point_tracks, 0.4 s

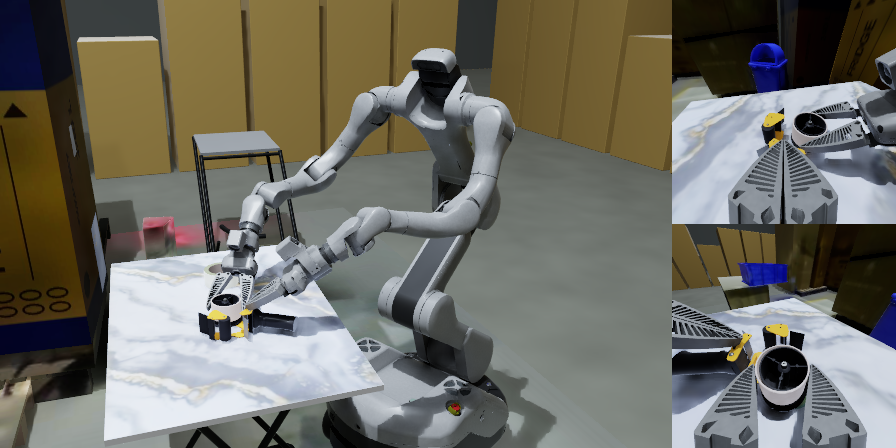R -301 230 1679, -17 81 -55, -98 -7 19, 92. L -225 214 1612, -82 55 14, -7 -33 94, 0. Base. Camera 835, 0 -94 -34
0: (237.7, 270.2, 1.746)
1: (245.8, 309.6, 1.669)
2: (207.4, 305.5, 1.690)
10: (287.7, 280.6, 1.595)
11: (251.1, 303.4, 1.621)
12: (250.6, 306.9, 1.602)
base: (0.000, 0.000, 0.000)

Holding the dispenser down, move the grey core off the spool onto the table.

0: (237.6, 263.0, 1.739)
1: (243.8, 302.1, 1.663)
2: (209.1, 298.5, 1.682)
10: (287.9, 280.8, 1.595)
11: (251.4, 303.8, 1.622)
12: (250.9, 307.3, 1.603)
